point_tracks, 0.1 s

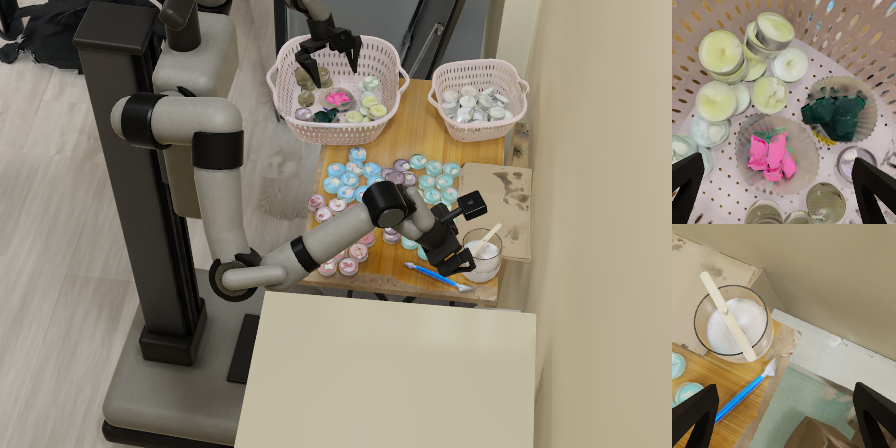R 231 48 2029, 61 32 72, 32 74 -59, 80. L 0 -324 2406, 26 87 41, -85 41 -33, 89. Base. Camera 1782, 0 -62 -78
0: (425.4, 229.4, 1.942)
1: (450.9, 229.9, 2.059)
2: (471.8, 270.7, 1.999)
10: (321.0, 23.5, 2.357)
11: (314.5, 84.7, 2.388)
12: (357.0, 66.4, 2.424)
base: (0.000, 0.000, 0.000)

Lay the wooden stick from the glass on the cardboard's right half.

0: (430.4, 229.2, 1.947)
1: (451.1, 228.7, 2.067)
2: (475.7, 265.7, 2.013)
10: (321.1, 13.9, 2.336)
11: (314.2, 75.9, 2.367)
12: (357.4, 57.5, 2.403)
